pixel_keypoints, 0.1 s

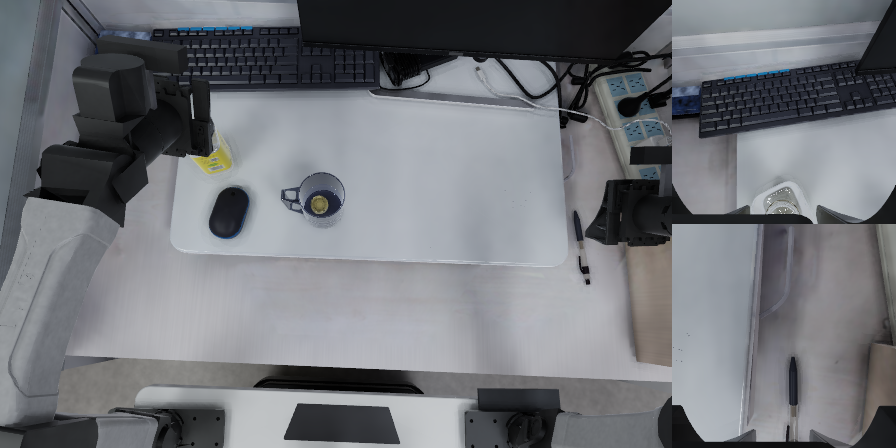R 458 17 736, -12 -12 99, 99 -2 12, 45. L -216 -144 641, 11 -56 82, 99 15 -3, 57. Camera 807, 0 -20 -98

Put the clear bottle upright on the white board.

R826533500749516500782514500 L320406499383358498329346498
